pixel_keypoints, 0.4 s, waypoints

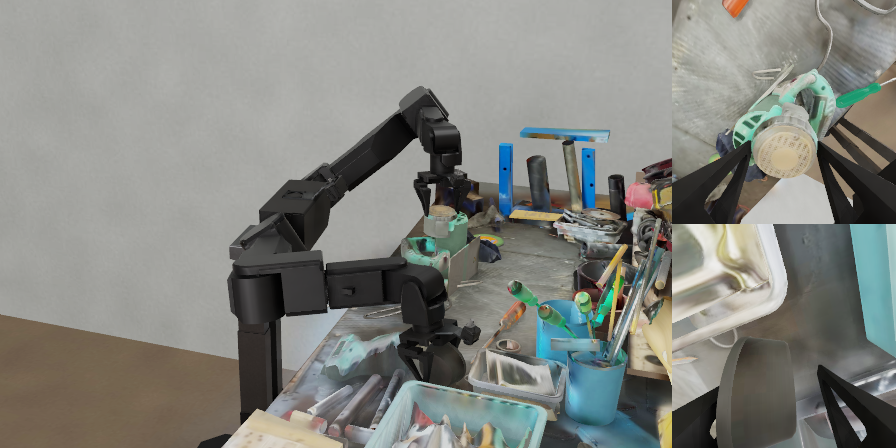R 182 276 1483, 16 97 21, -65 26 -72, 71. L 249 -32 1884, 3 97 25, -97 8 -23, 73. Base. Camera 800, 0 -94 -34

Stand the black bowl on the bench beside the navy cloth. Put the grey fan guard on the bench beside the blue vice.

R594602489615682488590709490 L606384494587462494622458493 B500500500
